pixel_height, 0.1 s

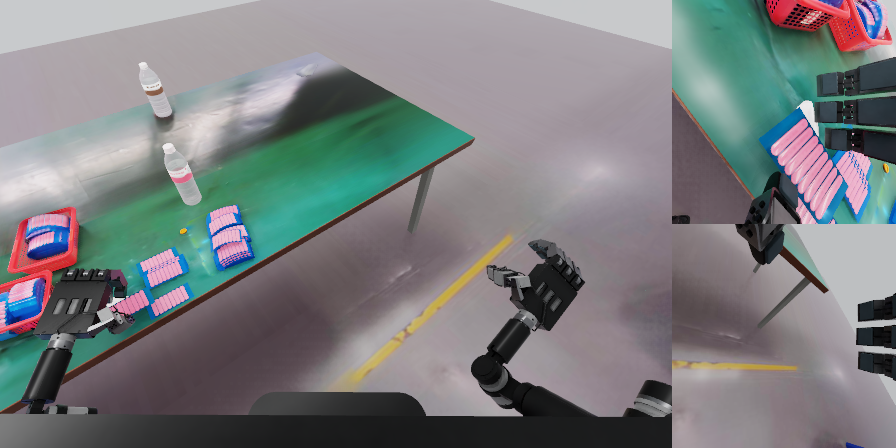R 472 741 484, -20 76 62, -97 -10 -20, 114, tips -112 -41 144, -161 -174 131, -137 -196 130, -110 -215 123. L -563 778 380, -10 99 8, -69 -12 71, 51, tips -111 60 135, -121 128 133, -89 137 134, -65 156 126. Base. Camera 823, 0 75 66, 100 0 0

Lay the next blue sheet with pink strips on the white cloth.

R509268082500500500500t500500500i501501500m500500500 L110322046500503500499t500499500i500500500m500500500 B500500500
